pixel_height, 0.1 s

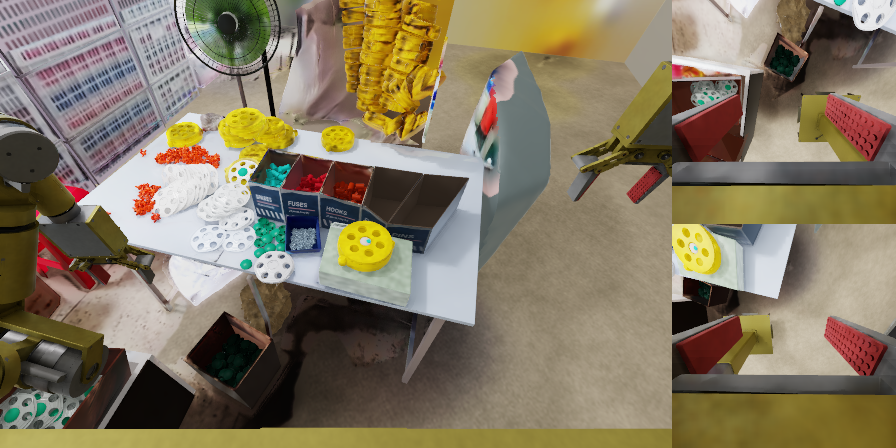R 424 354 366, -1 100 -1, 100 1 -4, 83. L -424 578 348, 3 100 0, 100 -3 1, 83. Base. Camera 831, 0 75 66, 100 -1 0

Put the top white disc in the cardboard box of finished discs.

L130280253 B510500489
